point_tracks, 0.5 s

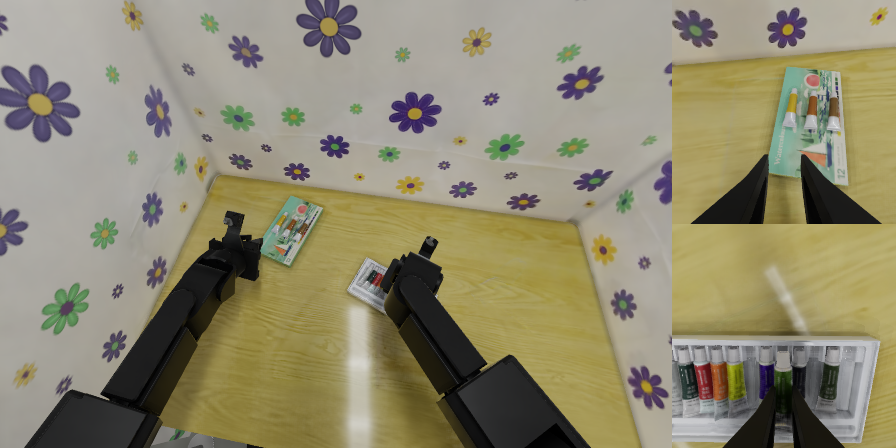R 151 151 663, 7 39 92, 86 44 -25, 11. L -180 38 658, 22 -38 90, 96 25 -13, 25. Base. Camera 678, 1 -51 -86
0: (412.9, 280.4, 0.552)
1: (397.5, 288.6, 0.667)
2: (410.4, 295.6, 0.659)
10: (223.8, 269.1, 0.551)
11: (263.7, 243.8, 0.656)
12: (245.0, 238.6, 0.661)
base: (0.000, 0.000, 0.000)

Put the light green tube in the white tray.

0: (412.9, 280.4, 0.552)
1: (394.4, 286.9, 0.668)
2: (413.5, 297.3, 0.657)
10: (223.9, 269.1, 0.551)
11: (263.9, 243.7, 0.655)
12: (244.9, 238.5, 0.661)
